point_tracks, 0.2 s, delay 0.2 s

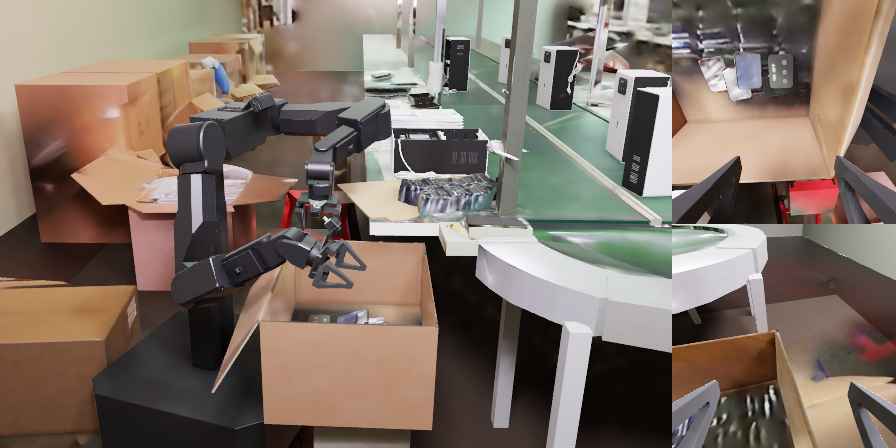R 43 115 1451, 89 42 -17, -32 32 -89, 99. L -50 10 1749, -4 90 43, -100 -7 5, 74. Camera 631, 0 -94 -34
0: (308.3, 252.0, 1.472)
1: (362.4, 264.9, 1.504)
2: (346.7, 285.3, 1.398)
10: (319.1, 187.1, 1.698)
11: (300.7, 226.6, 1.752)
12: (334.8, 229.0, 1.747)

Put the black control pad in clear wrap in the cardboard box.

0: (308.3, 251.9, 1.472)
1: (362.4, 264.9, 1.505)
2: (346.8, 285.3, 1.398)
10: (319.2, 184.8, 1.699)
11: (302.8, 224.8, 1.755)
12: (337.0, 226.0, 1.747)
